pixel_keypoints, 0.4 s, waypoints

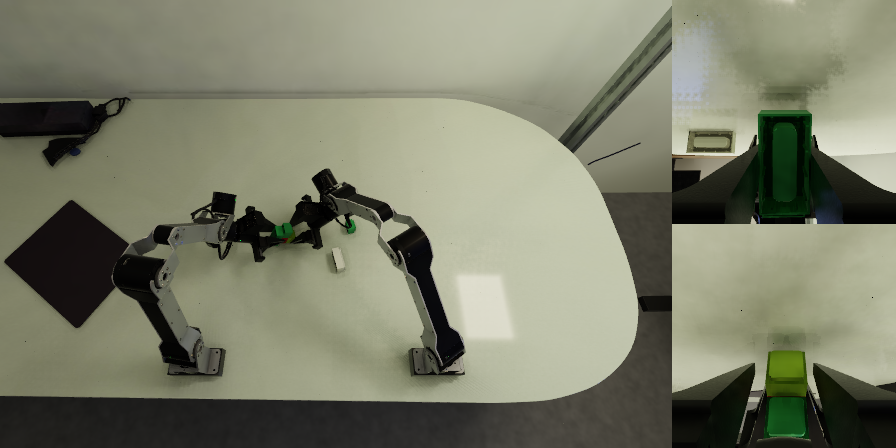R -127 29 1013, -75 46 48, 23 86 -45, 49. L -160 34 999, 75 10 65, -27 -85 45, 31. Camera 943, 2 -47 -88

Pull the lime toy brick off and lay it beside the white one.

R485486499453503497457530500 L406512500443509497445526503
